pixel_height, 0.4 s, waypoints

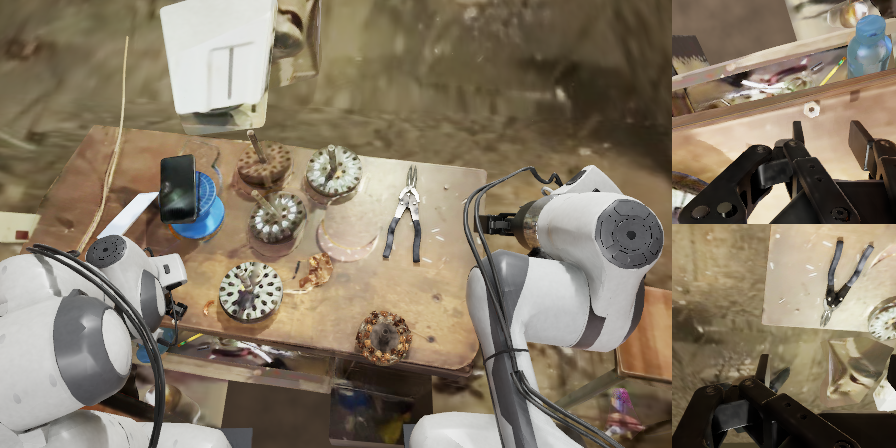R 276 767 386, -2 88 48, -100 -4 2, 88. L -401 1128 349, 0 100 0, -92 0 39, 40. Camera 1170, -2 89 45, 100 2 0

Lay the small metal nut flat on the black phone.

L172319032500514500499
